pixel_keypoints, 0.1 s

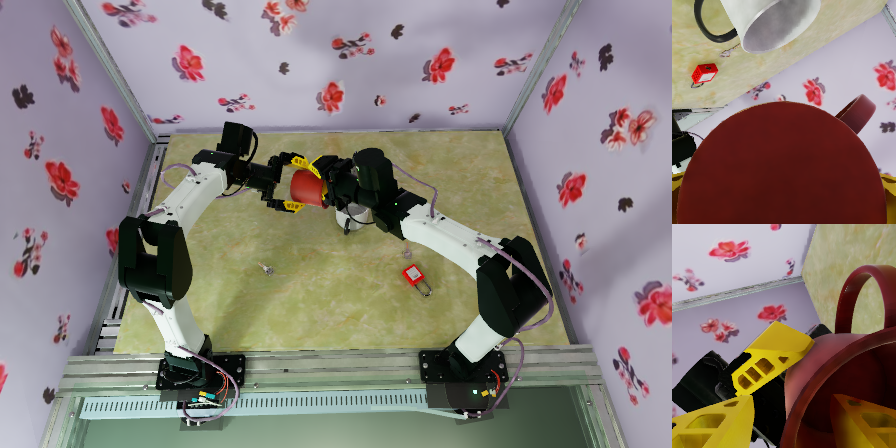R -47 -111 876, -76 -33 56, 15 74 65, 39. L -77 -88 906, 91 17 39, 17 -98 2, 79. Camera 947, 0 -51 -86

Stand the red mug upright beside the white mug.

R521449499477413501481441496 L418428500470419500465469500
